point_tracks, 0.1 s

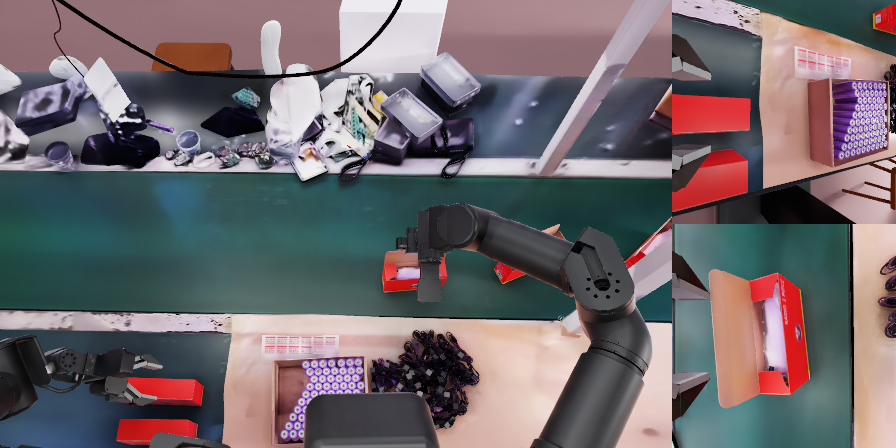R 189 49 1244, 2 13 99, -100 -2 2, 64. L -383 331 1140, 60 37 71, -2 89 -45, 57. Camera 1304, -1 -45 -90
0: (426.6, 240.3, 1.125)
1: (437.4, 245.7, 1.243)
2: (400.4, 245.0, 1.245)
10: (100.4, 372.2, 1.055)
11: (149.3, 401.7, 1.123)
12: (155.7, 363.8, 1.157)

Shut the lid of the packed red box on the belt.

0: (424.6, 231.6, 1.137)
1: (435.2, 237.7, 1.256)
2: (399.1, 237.0, 1.257)
10: (100.4, 372.2, 1.055)
11: (149.2, 402.0, 1.122)
12: (155.8, 363.6, 1.158)
